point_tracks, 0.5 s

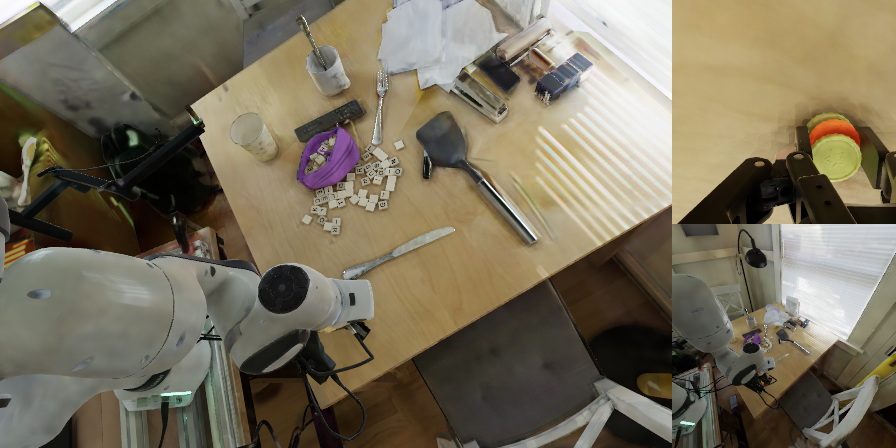R 30 195 869, 30 33 90, -74 -52 43, 36. Camera 868, -29 -33 -90
0: (332.9, 310.2, 0.761)
1: (360.7, 326.8, 0.857)
2: (340.4, 310.2, 0.881)

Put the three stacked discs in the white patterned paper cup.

0: (331.5, 309.6, 0.752)
1: (353.0, 321.0, 0.856)
2: (345.6, 314.9, 0.864)
